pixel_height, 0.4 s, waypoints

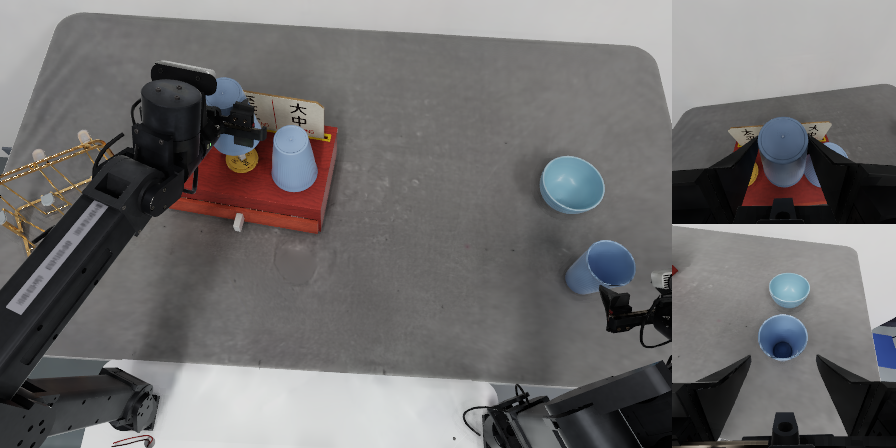R 497 745 200, -9 72 69, 99 -1 14, 88. L -151 583 435, 18 48 86, 98 0 -21, 61. Camera 876, 2 92 38, 100 -2 0

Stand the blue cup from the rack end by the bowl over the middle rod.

R631288132501500501502 L226108276500499500483
